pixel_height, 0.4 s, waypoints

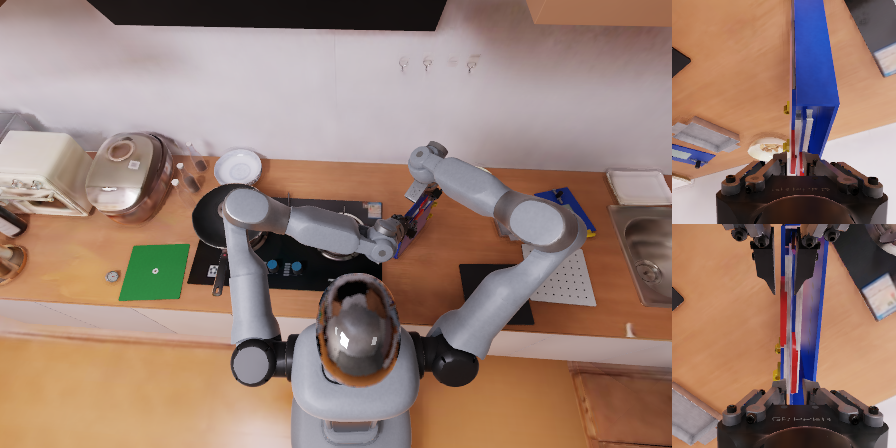R 289 1025 680, 21 94 27, -77 -1 63, 17. L 234 1031 596, 49 65 59, -77 0 64, 16. Camera 1257, -2 87 49, 100 2 0

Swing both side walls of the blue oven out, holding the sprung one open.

R427200213500500500499 L416219211500500500499
